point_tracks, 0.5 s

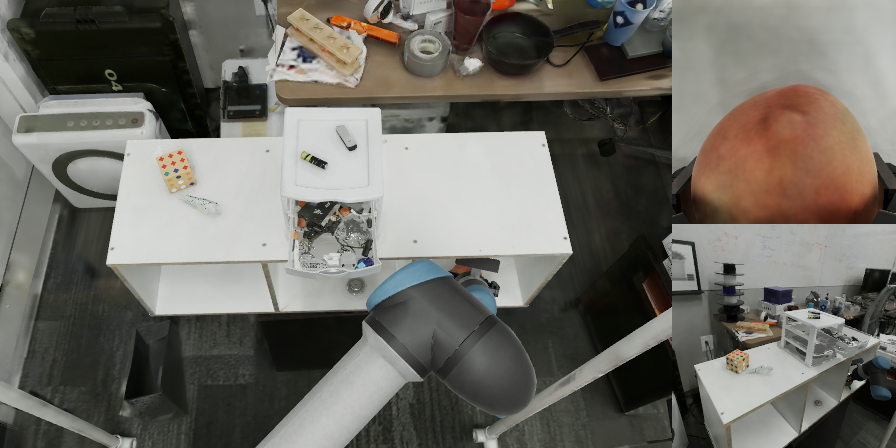R 313 130 1420, 14 -11 98, 97 20 -11, 67. Camera 1053, 0 -46 -89
0: (469.9, 288.6, 1.302)
1: (447.7, 274.0, 1.425)
2: (483.6, 281.7, 1.415)

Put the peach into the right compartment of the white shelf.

0: (470.2, 286.7, 1.304)
1: (455.7, 274.4, 1.425)
2: (475.3, 278.6, 1.420)
